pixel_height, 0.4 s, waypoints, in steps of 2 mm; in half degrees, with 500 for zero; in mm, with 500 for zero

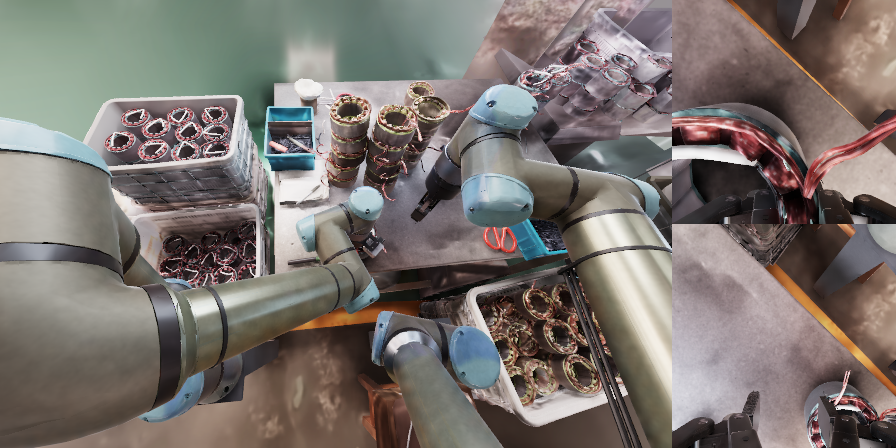R 253 512 287, 1 100 1, -65 1 -76, 48. L 79 723 247, -2 100 -2, -67 -3 -74, 23. Camera 1496, 5 90 43, 100 -5 0

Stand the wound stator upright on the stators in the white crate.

R421211492499500500501 L349248393500500499477
